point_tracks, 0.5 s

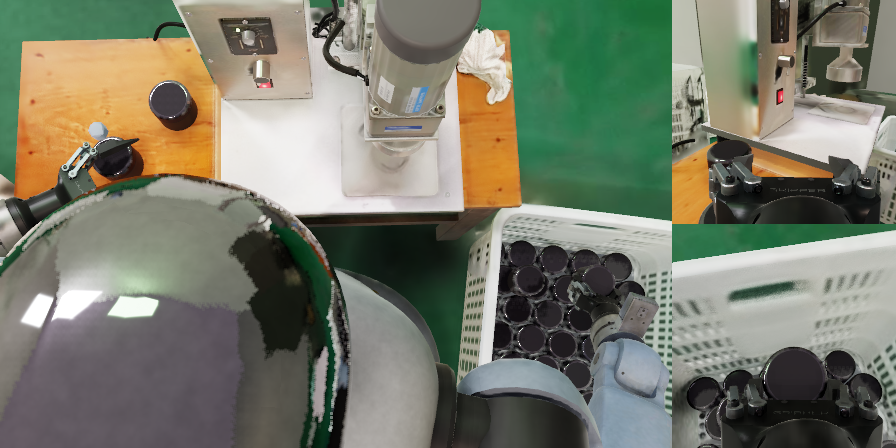R 485 108 1219, 18 -37 91, 94 33 -5, 63. L -269 -85 928, 83 -44 34, 51 85 -14, 83. Camera 1461, 0 -16 -99
0: (605.5, 312.5, 1.110)
1: (571.7, 273.8, 1.221)
2: (613.9, 288.5, 1.217)
10: (68.4, 200.9, 0.888)
11: (166.2, 194.9, 0.921)
12: (132.5, 135.2, 0.936)

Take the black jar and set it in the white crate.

0: (596.2, 312.1, 1.173)
1: (569.9, 277.2, 1.284)
2: (601.1, 288.9, 1.281)
10: (23.6, 205.3, 0.893)
11: (122.7, 197.0, 0.929)
12: (87.3, 138.3, 0.943)
